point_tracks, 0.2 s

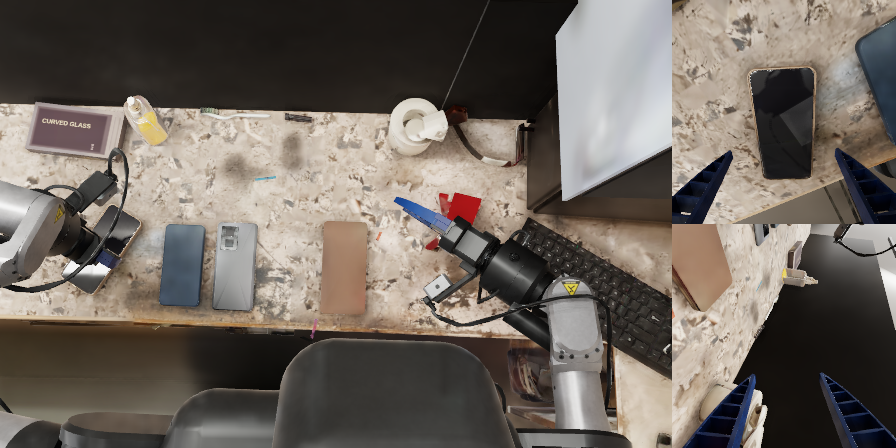R 117 -30 1045, -79 -51 35, -30 -18 -94, 63. L -426 35 1114, 0 19 98, 85 52 -10, 101. Camera 1164, 0 -19 -98
0: (471.7, 243.8, 1.003)
1: (412.7, 210.6, 1.084)
2: (402.7, 200.2, 1.006)
10: (60.7, 232.0, 0.996)
11: (118.2, 262.8, 1.108)
12: (61.4, 226.1, 1.119)

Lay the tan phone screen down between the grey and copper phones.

0: (471.7, 243.9, 1.004)
1: (412.7, 210.7, 1.084)
2: (402.7, 200.3, 1.006)
10: (65.1, 233.6, 1.008)
11: (121.9, 264.2, 1.119)
12: (65.4, 227.3, 1.132)
